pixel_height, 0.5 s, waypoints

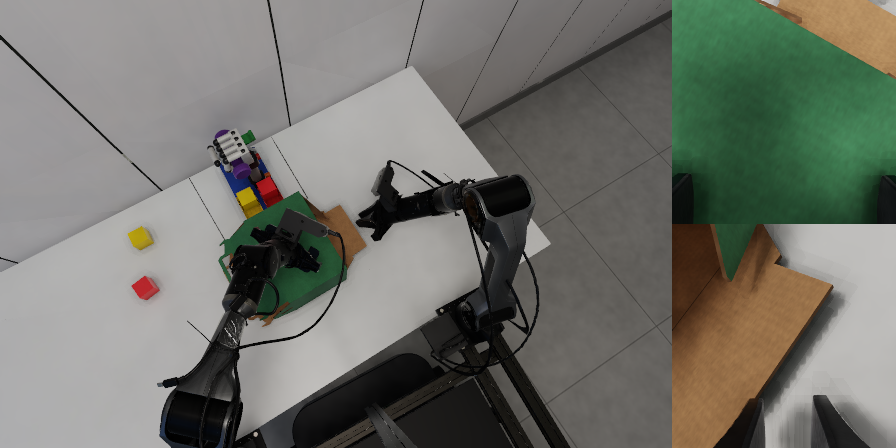R 67 1012 349, -76 64 2, 33 36 87, 19. L -90 900 249, 22 90 38, 87 0 -50, 77. Camera 1038, 0 95 31, 100 0 0

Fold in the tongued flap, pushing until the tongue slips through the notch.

R358218034463532502516 L296253111491501502501
